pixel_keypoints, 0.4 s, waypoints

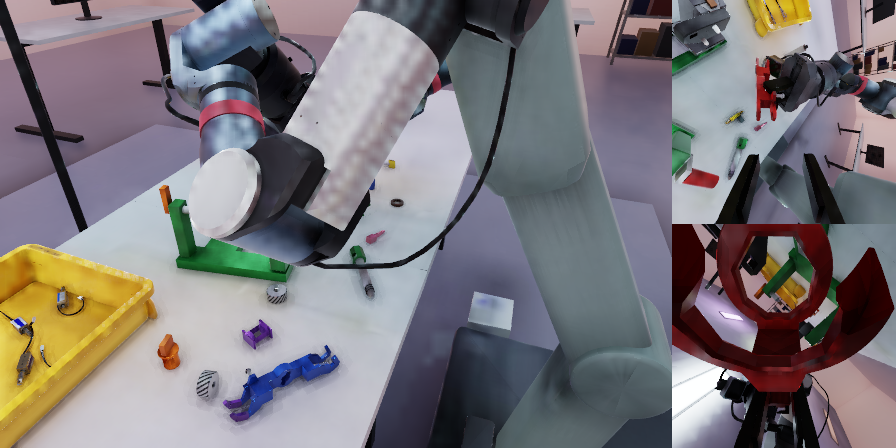R -49 -147 871, -63 48 -60, 59 81 3, 20. L -38 -161 757, 40 26 88, 62 -78 -6, 43. Camera 538, -1 -84 -54

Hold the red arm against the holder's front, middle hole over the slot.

R514360493472387496478400495 L437279510478336513448371502
